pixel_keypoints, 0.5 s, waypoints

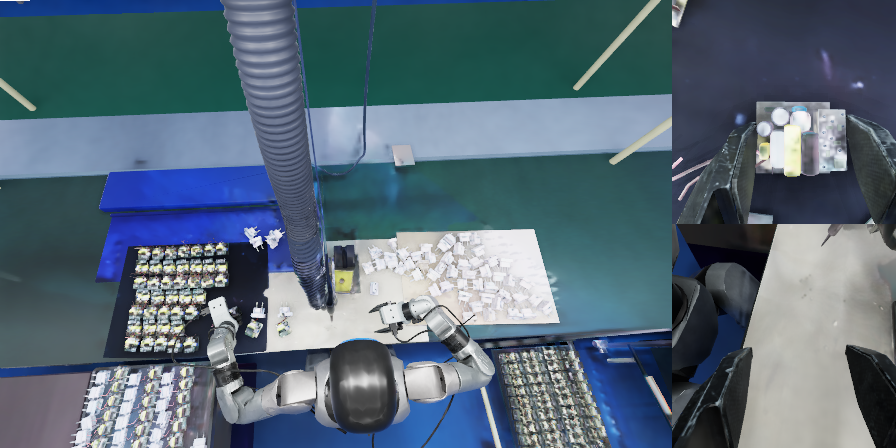R 117 297 920, -78 41 47, -23 -89 39, 51. L -349 296 1004, -21 -15 97, 92 -36 15, 47. Camera 1064, 0 -40 -92

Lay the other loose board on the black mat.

R573629500541661502535630498 L391657501398629498392633504
